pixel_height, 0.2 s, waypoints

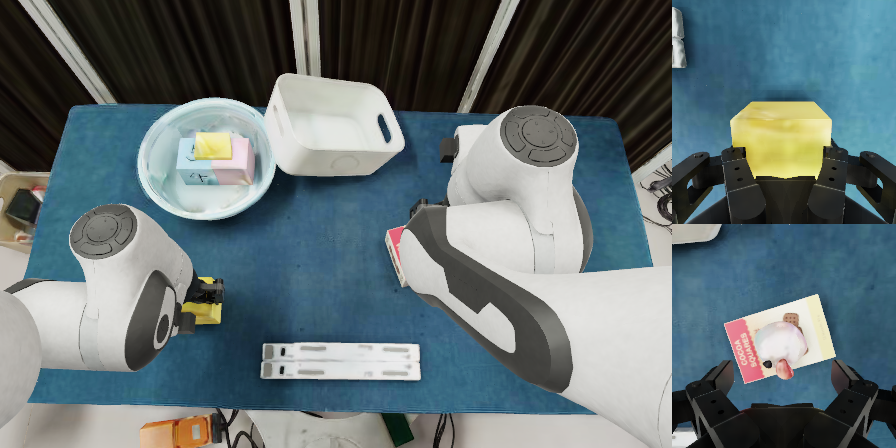R 189 693 286, 0 99 13, 100 0 -1, 85. L -234 793 188, 2 100 1, -100 2 -3, 52. Camera 859, 1 92 38, 100 -1 0

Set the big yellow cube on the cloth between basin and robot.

R452226166500500500500 L196299051499500502460
